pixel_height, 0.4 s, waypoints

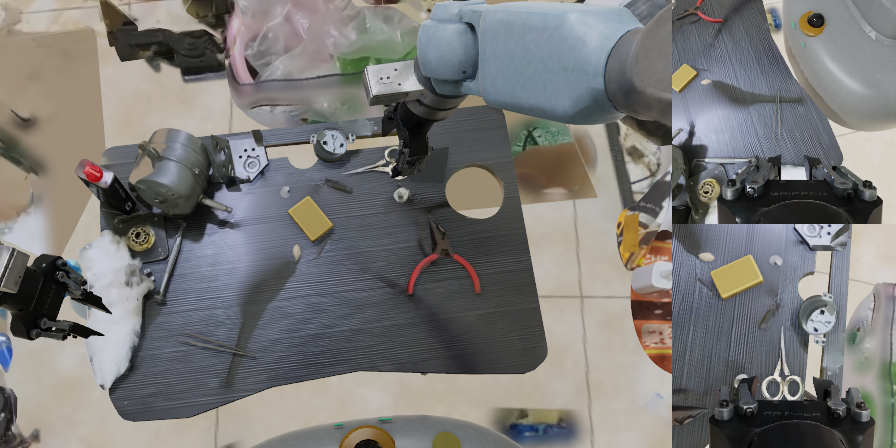R 75 1090 422, -19 98 -4, -20 0 98, 61. L -273 966 165, 41 91 -11, -26 0 -97, 25. Camera 1126, 0 96 28, 100 0 0

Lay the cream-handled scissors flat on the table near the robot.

R396152024501498497499 L102322161500500500501
